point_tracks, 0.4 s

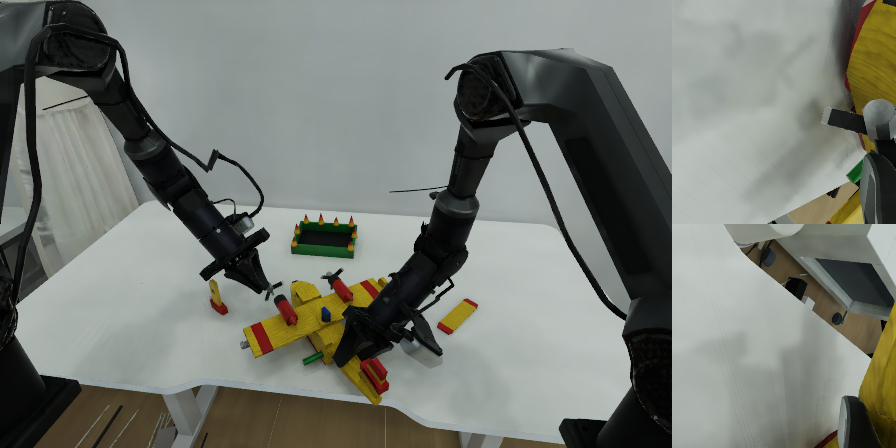R 20 212 548, -62 78 8, -62 -42 -67, 30. L -136 107 630, 58 77 26, 81 -53 -26, 7. Camera 511, 0 -85 -52
0: (397.6, 301.4, 0.538)
1: (358.0, 362.4, 0.564)
2: (339.0, 357.2, 0.531)
10: (215.3, 232.9, 0.599)
11: (266.1, 280.0, 0.627)
12: (254.6, 287.3, 0.634)

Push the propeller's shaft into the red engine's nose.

0: (397.6, 301.5, 0.538)
1: (352.6, 360.9, 0.554)
2: (345.0, 358.9, 0.541)
10: (215.9, 233.0, 0.592)
11: (266.3, 281.5, 0.618)
12: (257.9, 287.0, 0.624)
